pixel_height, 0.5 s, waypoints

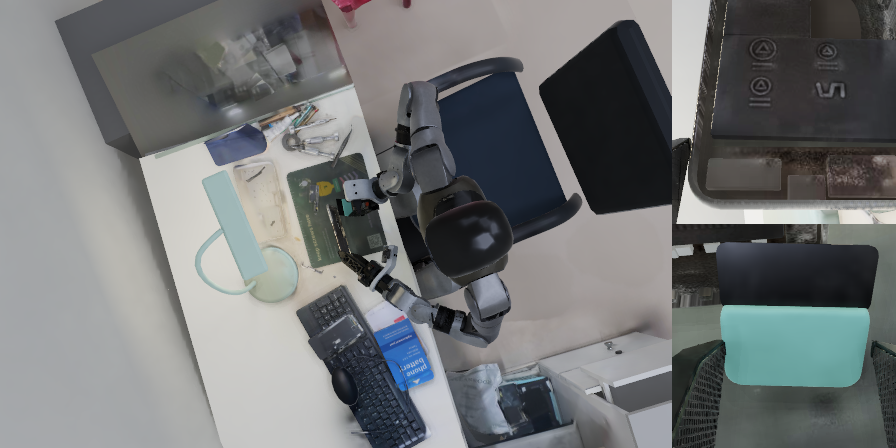R 34 1431 120, -64 72 -28, -19 21 96, 44. L 28 1410 1, -75 31 59, 33 94 -7, 71. Camera 1486, 0 100 5, 100 0 0

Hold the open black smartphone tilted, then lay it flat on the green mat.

R355217048499497484487 L348254077500500500484
